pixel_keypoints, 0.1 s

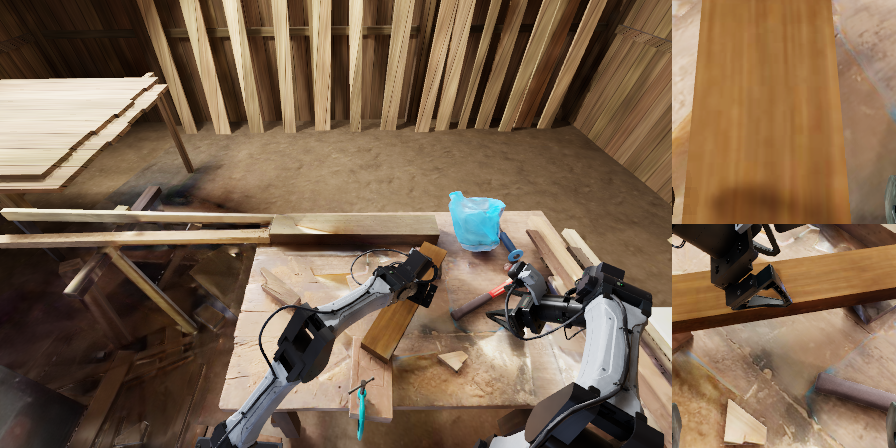R 391 184 699, -53 9 84, 70 -51 50, 95. L 236 189 907, 41 18 89, 82 36 -45, 97. Camera 899, -1 -71 -71

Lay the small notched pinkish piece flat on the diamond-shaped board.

R723627500 L567585469593600477554571475
